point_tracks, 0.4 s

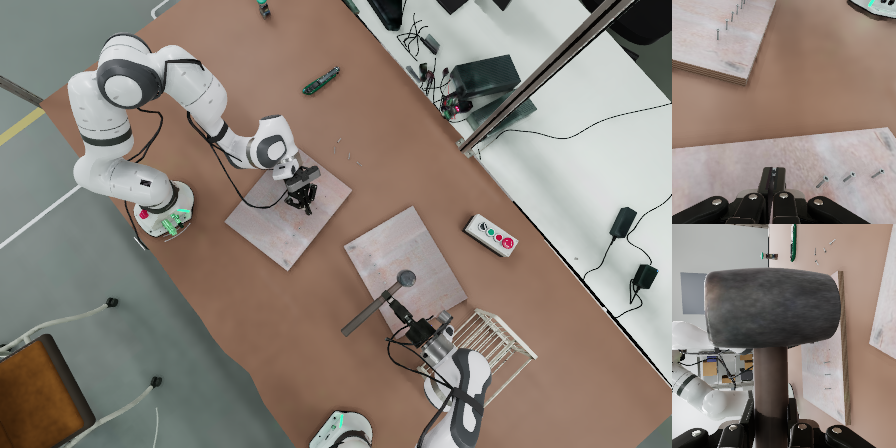R 151 215 1087, -64 -69 34, 19 28 94, 27. L -100 -46 1300, 29 80 53, -79 51 -34, 5. Camera 1357, 0 -11 -99
0: (415.1, 327.2, 1.047)
1: (385.9, 295.1, 1.065)
2: (386.8, 296.6, 1.109)
10: (296.3, 182.4, 1.236)
11: (305.1, 212.9, 1.295)
12: (310.8, 209.4, 1.304)

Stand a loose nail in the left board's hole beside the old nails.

0: (415.0, 327.3, 1.047)
1: (386.1, 295.5, 1.078)
2: (386.5, 296.2, 1.097)
10: (293.4, 186.3, 1.252)
11: (301.6, 216.9, 1.307)
12: (306.9, 215.0, 1.308)
